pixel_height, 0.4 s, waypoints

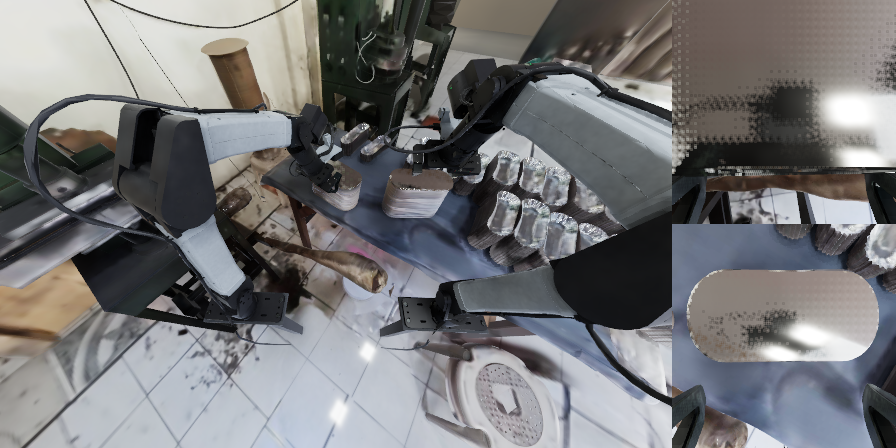R 251 341 387, 5 92 39, 100 -1 -9, 98. L -48 440 457, 26 92 28, 74 -1 -67, 97. Camera 545, -2 83 55, 100 2 0

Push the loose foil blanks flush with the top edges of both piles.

R434172204500500500501 L320177140504502494501
